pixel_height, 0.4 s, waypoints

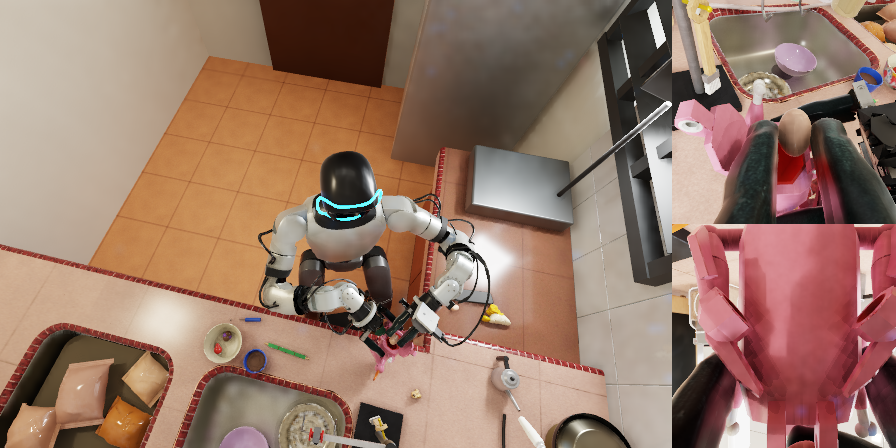R 135 879 94, 68 50 -54, 63 -3 77, 62. L 144 825 94, -67 41 -61, -72 -19 66, 17. Camera 1127, 0 90 43, 100 0 0

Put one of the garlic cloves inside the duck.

R389340247500500500458 L398338306498498502494
